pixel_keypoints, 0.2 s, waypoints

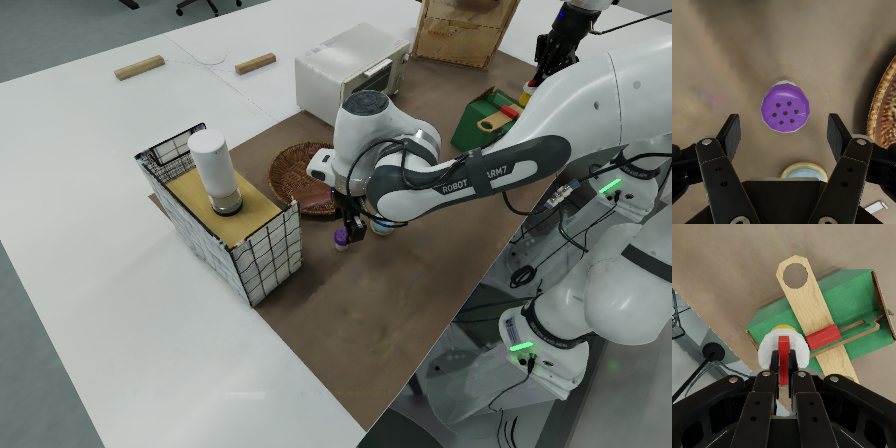R 504 -356 797, -5 58 81, -16 -81 57, 9. L 21 10 765, -7 57 82, -35 -78 52, 70. Camera 716, 6 -57 -82

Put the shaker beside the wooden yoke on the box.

R742197526712277527709271520 L513460515501485515515532509
